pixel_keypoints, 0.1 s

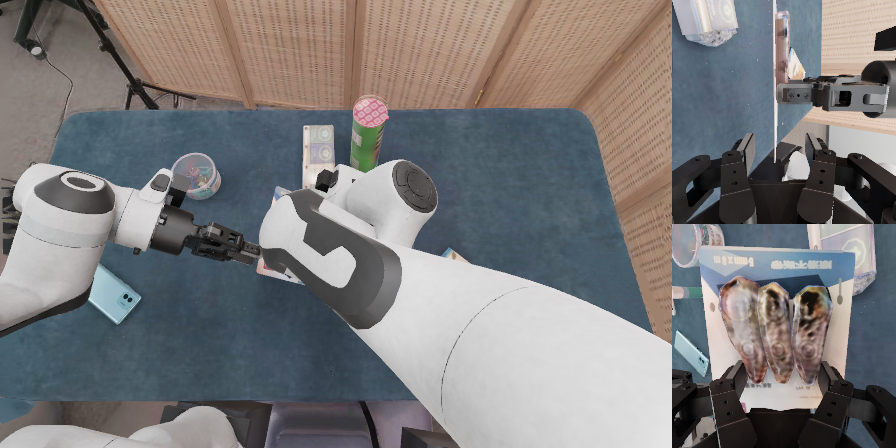R -66 39 728, -48 26 84, 86 31 40, 62. L -152 52 685, 86 32 39, 48 -27 -84, 46. Camera 862, -1 -38 -93

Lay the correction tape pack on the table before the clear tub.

R495508500455527511475537489 L352518516426543519414553517
